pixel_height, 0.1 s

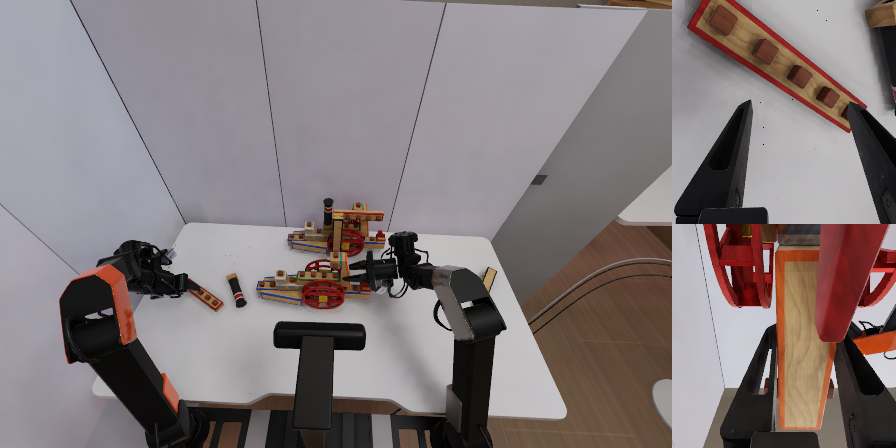R 54 679 459, -97 24 2, -2 -1 -100, 31. L -409 745 432, 29 88 36, 94 -33 6, 58. Camera 808, 3 72 70, 100 -4 0

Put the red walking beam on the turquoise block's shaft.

R346273130500500500469 L191289063488486498501
